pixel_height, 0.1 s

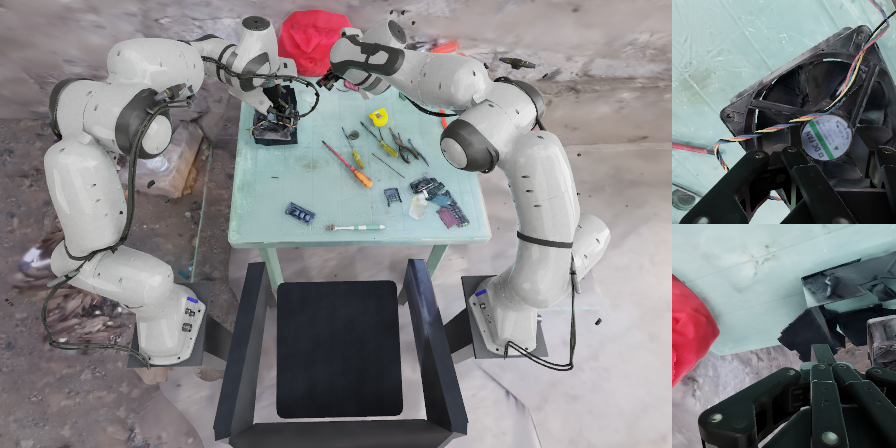R -51 944 964, -61 75 25, -38 1 -92, 0. L -203 989 869, -2 100 3, -81 -3 58, 44. Camera 1135, 0 90 44, 100 0 0

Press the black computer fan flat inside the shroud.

R311088160503508507499 L269106157497490497460
